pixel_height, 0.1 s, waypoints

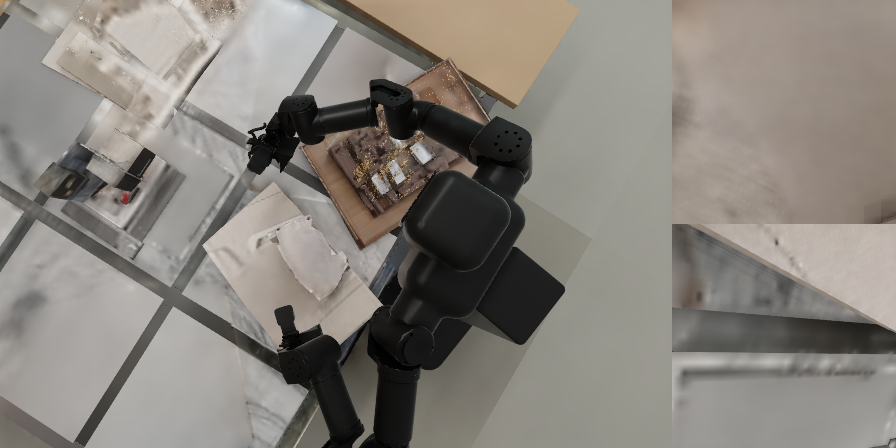R -261 1256 320, -52 78 -34, -82 -34 46, 0. L -95 1244 -237, 1 100 -1, 95 0 32, 0. Camera 1386, 1 99 10, 100 -1 0

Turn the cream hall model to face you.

R253167130499500499500 L308345143500496501500
